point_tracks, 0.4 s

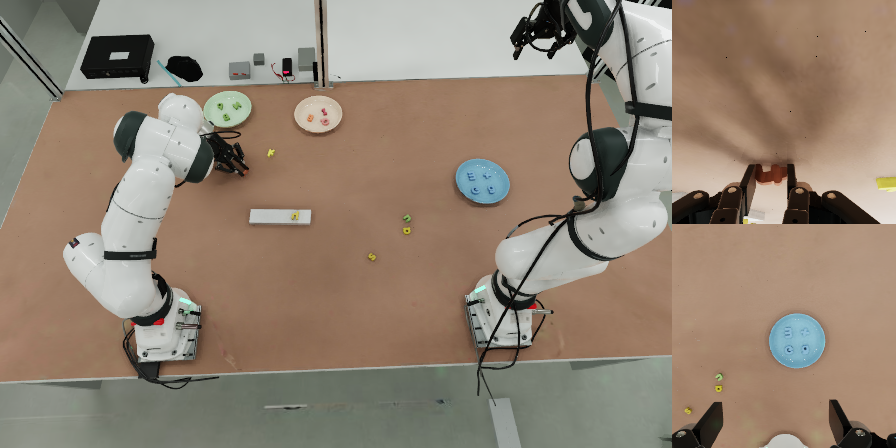R 513 -434 973, -1 49 87, 100 -3 3, 89. L -356 -205 1425, 63 61 49, 45 -80 40, 30. Camera 1197, 0 -45 -89
0: (555.8, 13.4, 0.868)
1: (511.1, 58.8, 0.971)
2: (551.9, 58.1, 0.975)
10: (218.8, 148.8, 1.367)
11: (246.8, 166.0, 1.435)
12: (239.7, 175.5, 1.415)

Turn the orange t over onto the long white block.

10: (217.4, 145.5, 1.345)
11: (243.7, 166.0, 1.409)
12: (240.7, 169.9, 1.400)
